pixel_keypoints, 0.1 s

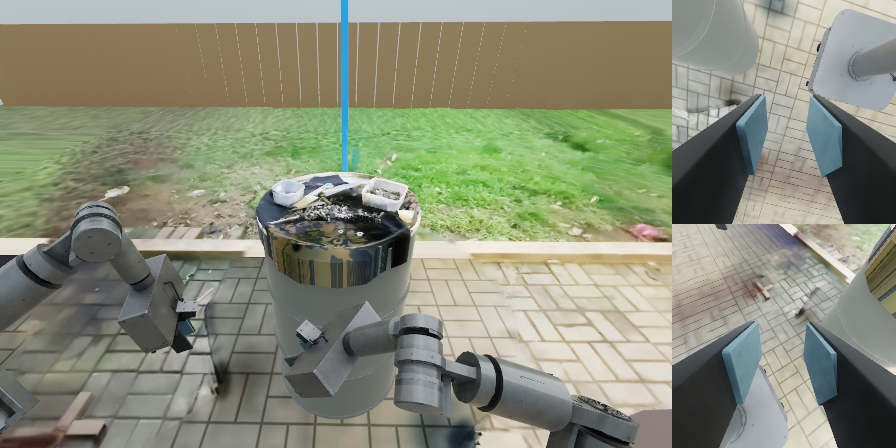R -64 239 583, -59 40 70, 54 -45 71, 33. L -297 221 624, 18 81 56, 25 51 -82, 31. Base. Camera 612, 0 -85 -53

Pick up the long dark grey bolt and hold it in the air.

R496680491450711494466680488 L320601495348679498352652491 B500500500
